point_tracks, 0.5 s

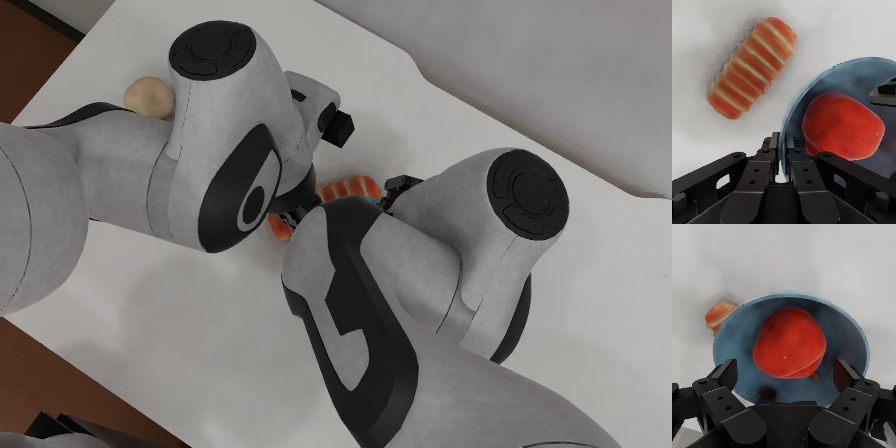R 39 34 889, -30 17 94, -18 96 -23, 85. L -36 4 924, 18 43 89, 82 43 -38, 5. Camera 1010, 0 -32 -95
0: (414.8, 238.6, 0.776)
1: (379.5, 209.7, 0.901)
2: (363.1, 302.8, 0.877)
10: (277.9, 176.5, 0.818)
11: (312.7, 232.2, 0.919)
12: (295.0, 222.6, 0.929)

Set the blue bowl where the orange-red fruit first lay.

0: (435.2, 259.0, 0.740)
1: (387.3, 243.9, 0.859)
2: (405.6, 310.2, 0.849)
10: (277.9, 176.3, 0.818)
11: (311.2, 231.2, 0.920)
12: (296.7, 223.4, 0.928)
